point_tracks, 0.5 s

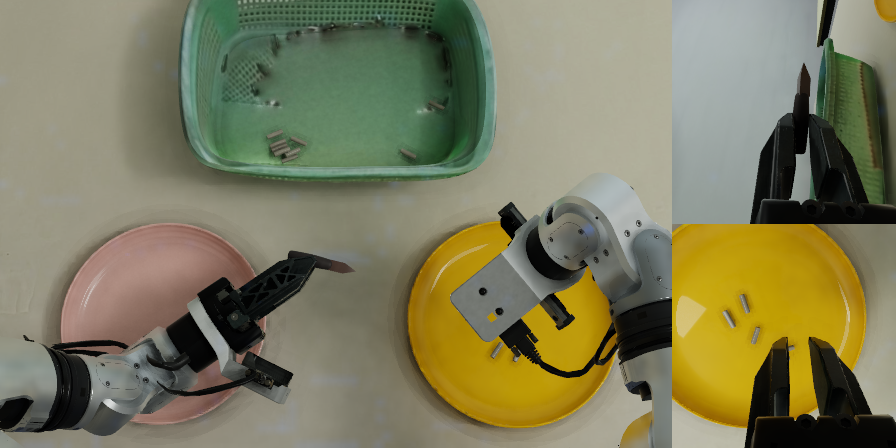R 147 62 869, -28 38 88, -63 -77 13, 14. L -28 38 848, 82 -56 8, 4 20 98, 11. Camera 927, 0 -30 -95
0: (563.6, 244.3, 0.763)
1: (510.3, 306.6, 0.866)
2: (486.2, 277.6, 0.871)
10: (191.3, 343.9, 0.838)
11: (305.9, 269.4, 0.863)
12: (303.5, 264.0, 0.833)

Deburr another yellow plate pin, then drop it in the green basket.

0: (549.1, 277.5, 0.796)
1: (525.1, 345.1, 0.896)
2: (493.8, 325.2, 0.902)
10: (191.3, 344.2, 0.838)
11: (305.6, 268.7, 0.858)
12: (304.0, 265.2, 0.838)
